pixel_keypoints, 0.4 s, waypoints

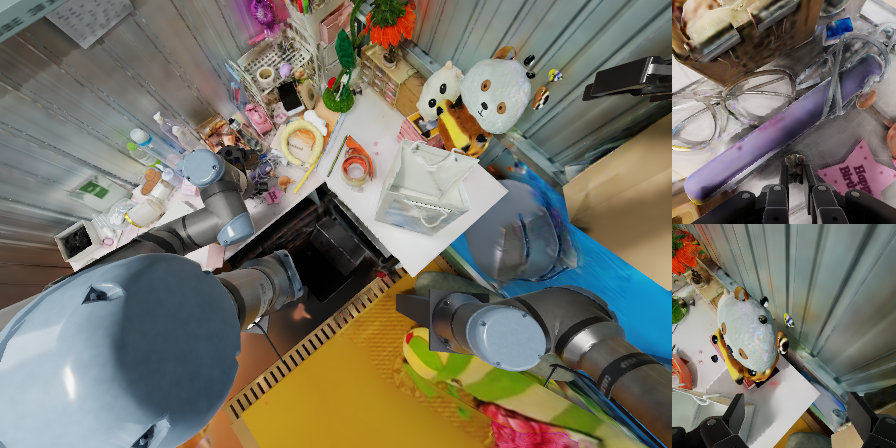R 405 -187 363, 8 -26 96, 100 6 -7, 87. L -259 -92 803, 1 6 100, 99 -14 0, 16. Camera 735, -6 -23 -97

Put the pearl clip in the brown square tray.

R882264500739305500823308499 L393441420414454432407455432
